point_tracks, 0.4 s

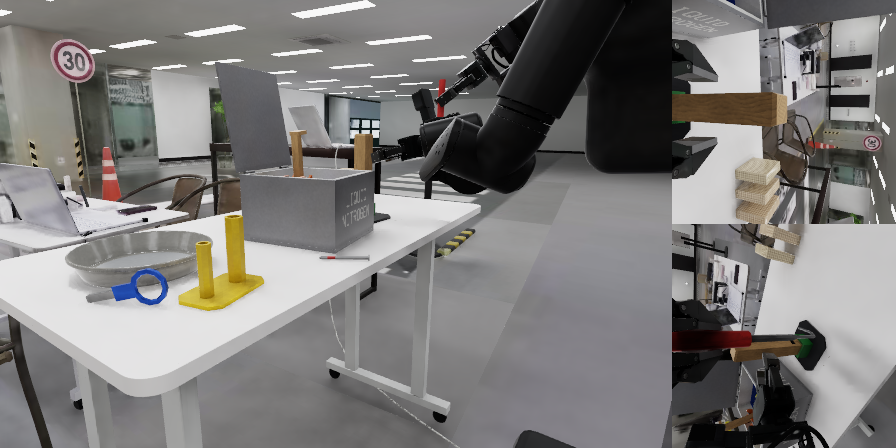R 286 -333 1079, -77 62 16, -3 22 -98, 18. L 120 -176 1051, -73 11 67, 65 -18 74, 53. Camera 240, 0 -97 -23
0: (479.1, 69.9, 1.059)
1: (440.6, 100.8, 1.098)
2: (443.8, 99.6, 1.060)
10: (422.1, 145.8, 0.971)
11: (389.7, 156.2, 1.078)
12: (373.8, 157.8, 1.024)

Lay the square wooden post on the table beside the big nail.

0: (479.1, 69.9, 1.059)
1: (441.2, 100.6, 1.091)
2: (443.3, 99.9, 1.067)
10: (411.0, 148.7, 0.989)
11: (380.3, 158.7, 1.097)
12: (364.1, 160.3, 1.042)
